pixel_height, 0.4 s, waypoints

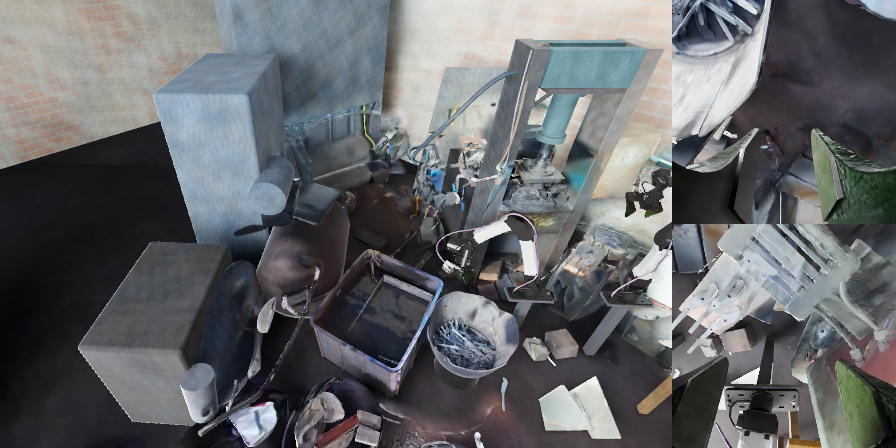R 1466 1078 1445, 4 88 48, 100 -1 -6, 87. L 658 1412 1327, -17 94 -29, -44 19 88, 42. Camera 1836, 0 62 79, 100 0 0

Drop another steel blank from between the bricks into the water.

R636214758 L479284380482572483501
